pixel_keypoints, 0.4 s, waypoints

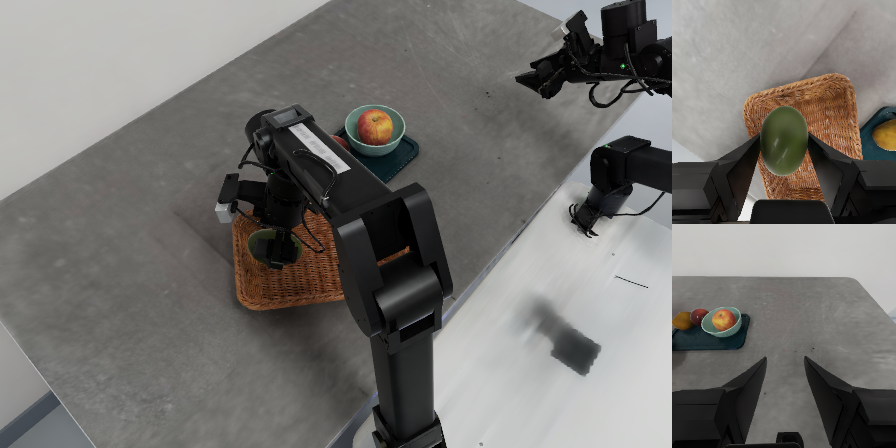R 359 -280 980, -59 -12 80, 68 -60 42, 48. L -93 38 827, -22 61 77, 7 -77 63, 56. Camera 814, 0 -58 -81

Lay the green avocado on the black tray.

R755264500681289499702261501 L475423518466480506455503540
